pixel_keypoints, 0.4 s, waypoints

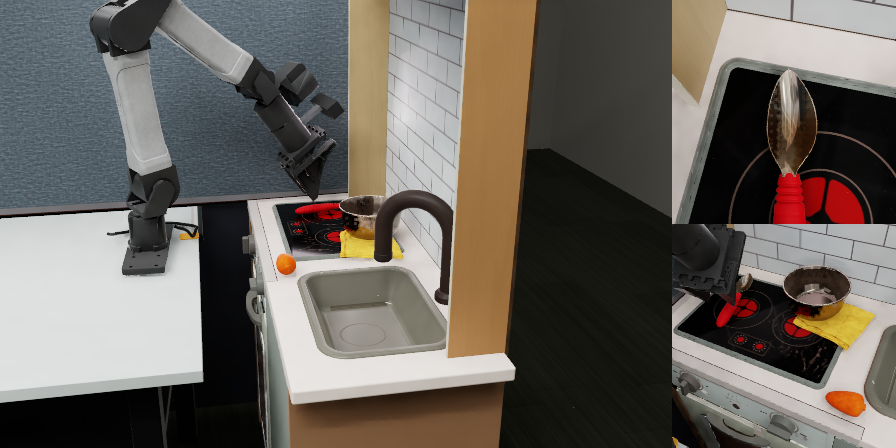R -55 -63 1431, 54 68 49, 38 33 -87, 46. Camera 496, 0 -93 -36

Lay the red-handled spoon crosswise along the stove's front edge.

R447410513479465511490480515
